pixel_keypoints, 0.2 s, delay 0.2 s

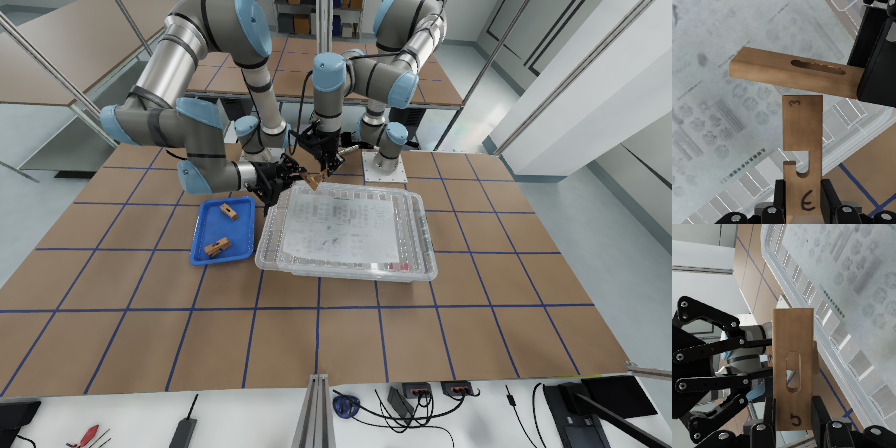R -119 -171 638, 66 -23 71, -42 68 60, 28. L -34 -194 685, -6 50 87, -76 -59 28, 28. Camera 819, 6 -49 -87

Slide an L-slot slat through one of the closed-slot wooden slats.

R435433532468427541466434514 L491378500489419494493423506
